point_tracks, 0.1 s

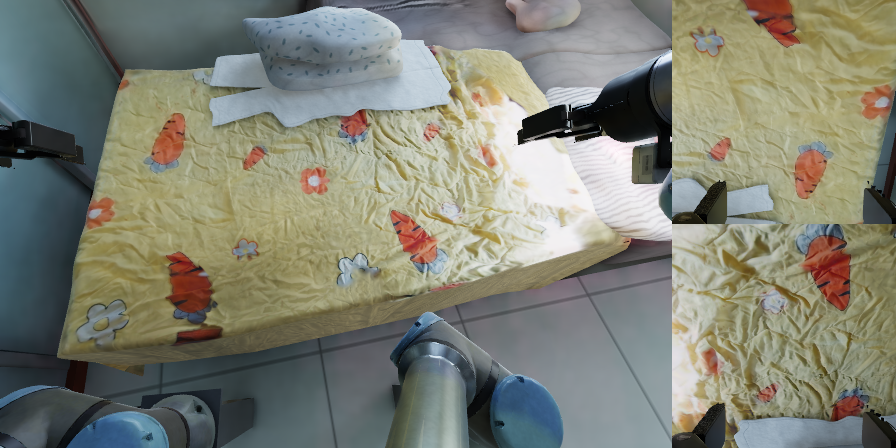R 318 -132 460, -7 -2 100, -99 8 -7, 88. L -395 -90 416, -7 0 100, -99 8 -7, 87. Camera 751, 4 -46 -89
0: (629.6, 107.9, 0.341)
1: (581.0, 134.1, 0.464)
2: (513.4, 138.3, 0.456)
10: (-63.2, 131.2, 0.296)
11: (2.9, 160.0, 0.412)
12: (87.0, 155.2, 0.419)

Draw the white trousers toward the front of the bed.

0: (626.7, 106.7, 0.344)
1: (567.1, 134.1, 0.466)
2: (524.8, 136.4, 0.461)
10: (-56.8, 129.6, 0.299)
11: (22.2, 158.2, 0.416)
12: (74.9, 154.6, 0.421)
